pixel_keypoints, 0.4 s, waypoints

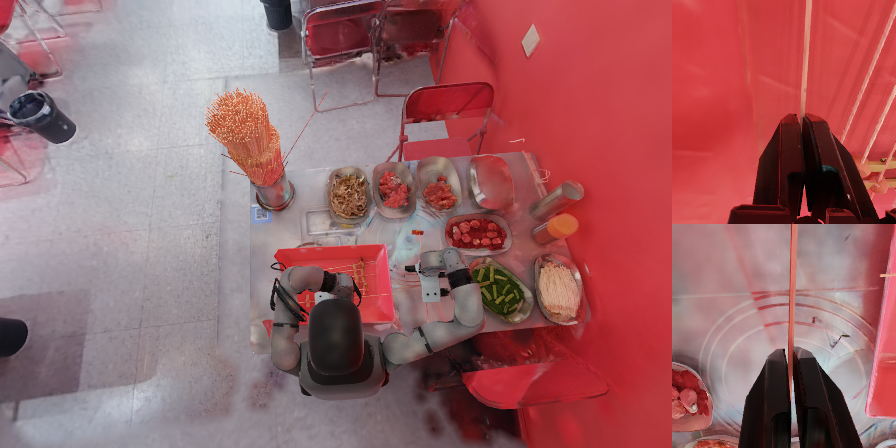R 271 166 989, 13 40 90, -99 5 12, 2. L 23 257 1102, -1 26 96, -9 -96 26, 2. Camera 1161, -1 -35 -94

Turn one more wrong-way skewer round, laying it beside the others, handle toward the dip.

R592564500589580501586580499 L506598462503599465504604467
